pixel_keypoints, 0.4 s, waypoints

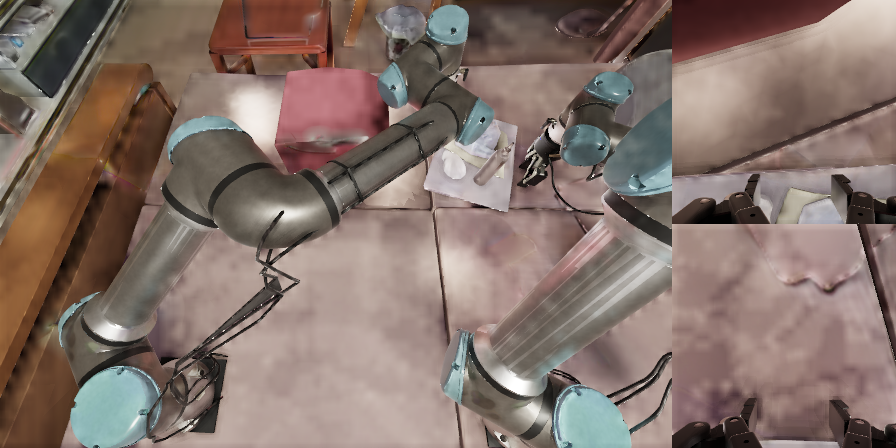R 553 -143 872, 0 43 90, -34 85 -40, 62. L 274 -280 831, 23 28 93, 33 -92 20, 62. Camera 754, -2 -43 -90

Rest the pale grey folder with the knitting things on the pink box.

R711387501686416495684437507 L601309500598346493596358506
